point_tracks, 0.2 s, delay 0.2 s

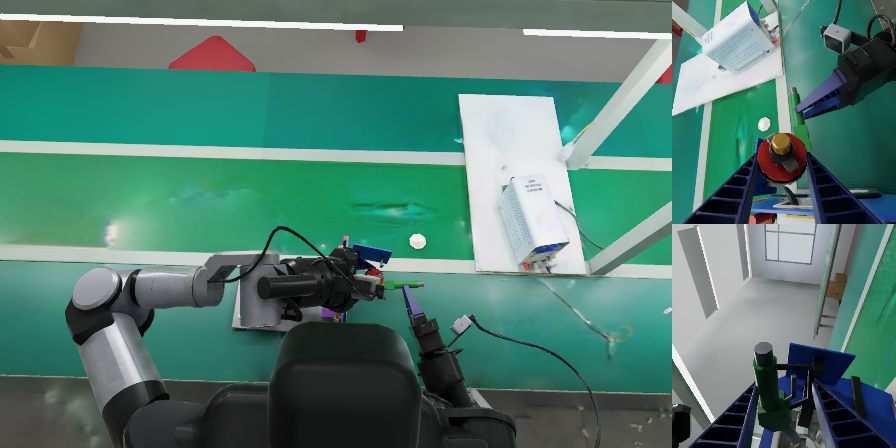R 162 148 1087, -28 -93 22, 6 21 98, 46. L 72 111 966, 73 5 68, -9 100 3, 41. Camera 1227, 1 -41 -91
0: (423.1, 339.5, 1.061)
1: (407.4, 287.0, 1.055)
2: (405.1, 289.1, 1.119)
10: (327.6, 280.5, 0.884)
11: (369.8, 293.3, 0.967)
12: (372.7, 263.6, 0.965)

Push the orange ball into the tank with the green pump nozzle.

0: (413.5, 338.7, 1.068)
1: (397.2, 287.4, 1.083)
2: (396.6, 287.9, 1.102)
10: (327.6, 280.5, 0.884)
11: (370.7, 283.3, 0.966)
12: (371.6, 273.6, 0.965)
